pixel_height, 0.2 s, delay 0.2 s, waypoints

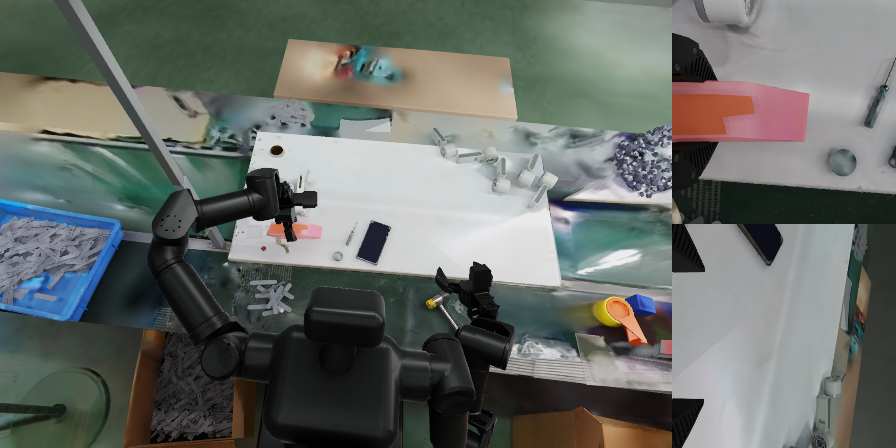R 400 1128 460, -10 56 82, 99 -5 16, 108. L -133 1173 599, 10 99 0, 0 0 -100, 49. Camera 1251, 1 88 47, 100 -1 0

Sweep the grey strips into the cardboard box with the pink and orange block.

L297246077500457499487
